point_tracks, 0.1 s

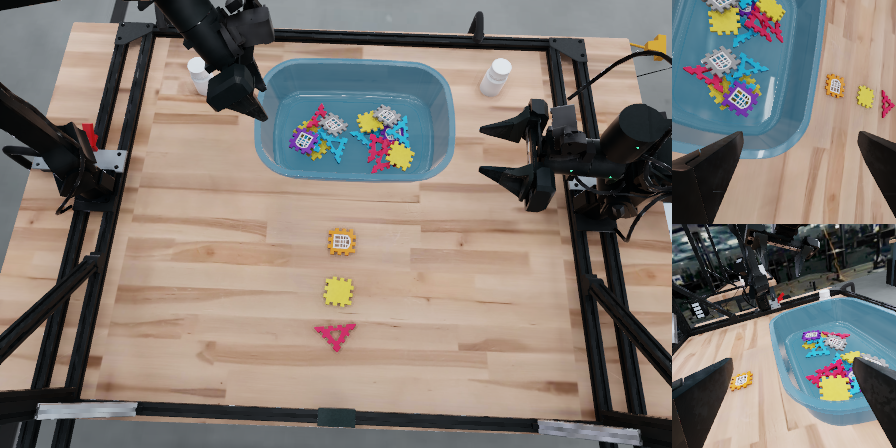R 236 -116 687, -98 -12 16, 19 -83 53, 80. L -117 -192 677, 48 55 69, 13 73 -67, 80. Camera 778, 1 -32 -95
0: (568.0, 157.1, 0.668)
1: (486.4, 174.4, 0.661)
2: (486.7, 127.2, 0.713)
10: (207.2, 34.4, 0.595)
11: (260.5, 118.1, 0.644)
12: (259.6, 83.2, 0.711)

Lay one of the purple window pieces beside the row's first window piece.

10: (219.5, 36.6, 0.602)
11: (266.5, 121.3, 0.658)
12: (267.1, 83.4, 0.721)
